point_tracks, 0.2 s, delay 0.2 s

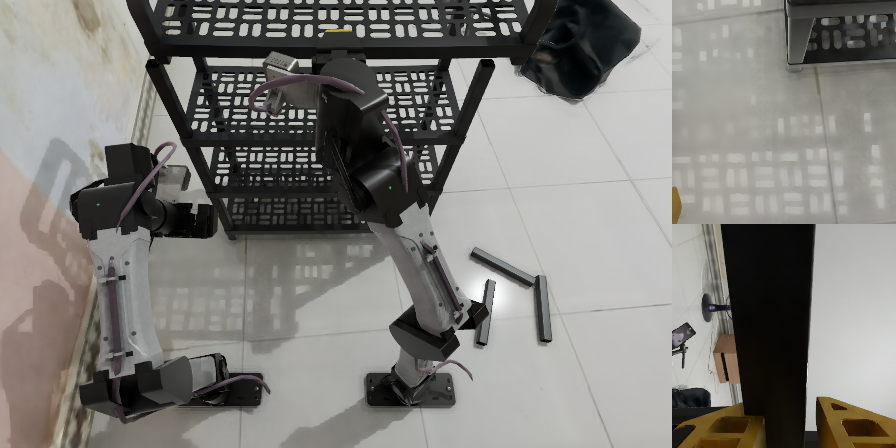R 3 -251 534, -1 -90 44, -1 -44 -90, 18. L -303 -6 743, -1 7 100, 100 3 0, 94. Camera 940, 2 -51 -86
0: (339.1, 111.7, 0.481)
1: (338.3, 57.9, 0.551)
2: (338.3, 35.0, 0.517)
10: (153.3, 215.8, 0.623)
11: (211.3, 222.1, 0.743)
12: (153.3, 220.1, 0.743)

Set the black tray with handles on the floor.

0: (381.1, 127.4, 0.447)
1: (389.4, 59.3, 0.502)
2: (391.3, 46.9, 0.484)
10: (153.3, 215.7, 0.623)
11: (211.3, 222.1, 0.743)
12: (153.3, 220.1, 0.742)
